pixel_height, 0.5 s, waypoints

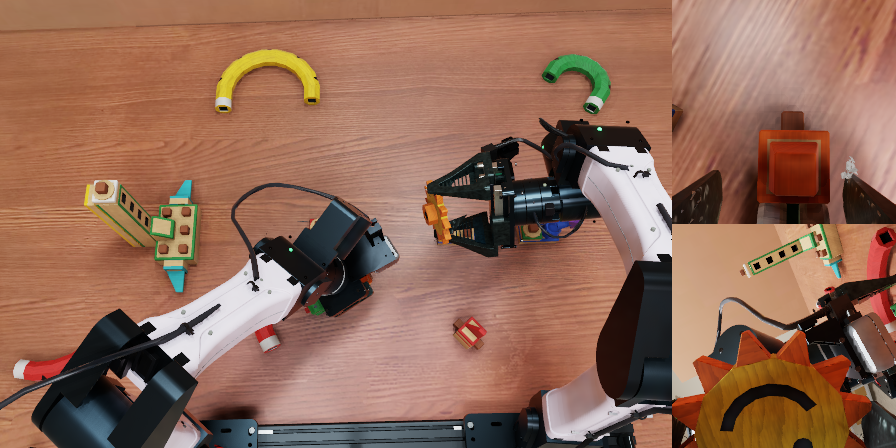R 124 683 263, -98 22 -3, 21 89 -40, 81. L 10 851 219, 33 92 19, 49 1 -87, 56. Camera 908, -1 94 34, 100 1 0

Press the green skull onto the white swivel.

R440211225500500500459 L354284019497500502501
